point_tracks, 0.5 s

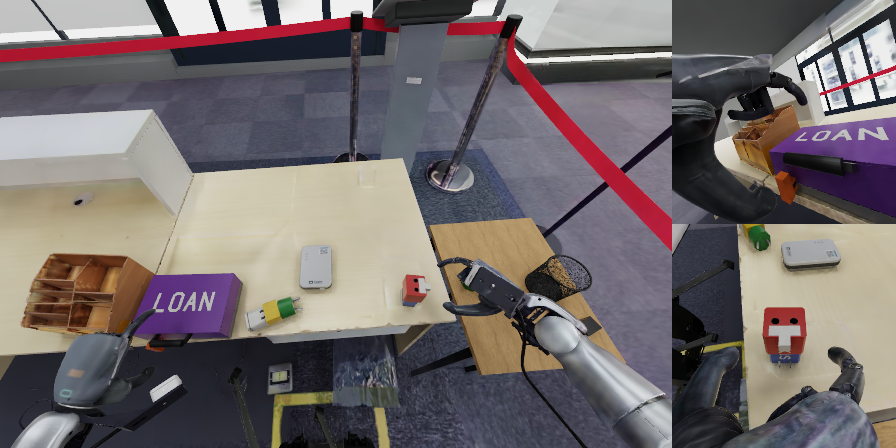R 242 133 545, -75 31 58, 11 -81 58, 80, tips 72 56 132, 65 164 132, 38 110 68, 21 117 74, -1 120 70. L -381 234 501, -2 -5 100, 0 100 5, 104, tips 52 -37 125, 50 -182 136, 17 -116 74, -1 -125 83, -22 -128 77. Camera 638, -3 -58 -82
0: (508.0, 273.7, 0.476)
1: (448.8, 307.1, 0.517)
2: (442.1, 263.9, 0.574)
3: (0.072, 0.056, 0.132)
4: (0.065, 0.164, 0.132)
5: (0.038, 0.110, 0.068)
6: (0.021, 0.117, 0.074)
7: (-0.001, 0.120, 0.070)
10: (90.8, 379.6, 0.381)
11: (149.5, 368.8, 0.504)
12: (147.2, 309.4, 0.498)
13: (0.052, -0.037, 0.125)
14: (0.050, -0.182, 0.136)
15: (0.017, -0.116, 0.074)
16: (-0.001, -0.125, 0.083)
17: (-0.022, -0.128, 0.077)

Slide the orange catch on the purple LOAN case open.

0: (508.1, 273.7, 0.476)
1: (448.8, 306.6, 0.517)
2: (442.2, 264.2, 0.574)
10: (106.5, 368.4, 0.399)
11: (149.8, 361.4, 0.520)
12: (155.2, 303.6, 0.516)
